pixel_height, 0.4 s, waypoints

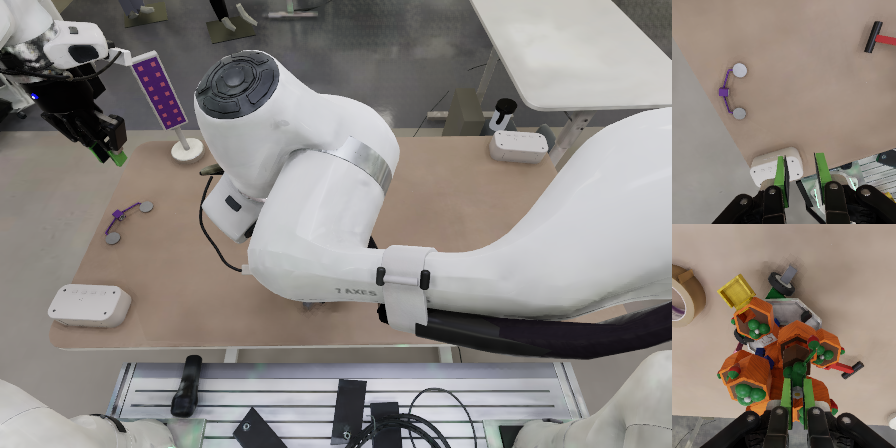R -82 492 331, -1 97 26, -100 0 -4, 12. L -403 438 446, 0 100 0, 96 0 -27, 28. Camera 721, -2 83 56, 100 2 0

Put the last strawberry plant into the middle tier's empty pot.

R293225225500500501488 L111156283500500500501
